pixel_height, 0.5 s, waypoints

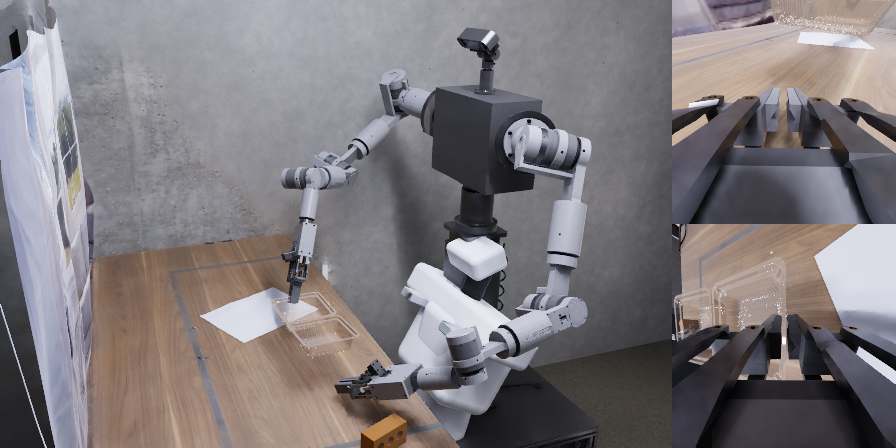R -116 808 1625, -15 83 -54, -34 47 81, 6. L 20 888 1323, -74 42 53, 58 -1 82, 8. Camera 923, 0 34 94, 100 0 0

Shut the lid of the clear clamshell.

R293301106500500500499 L332356076500503502501
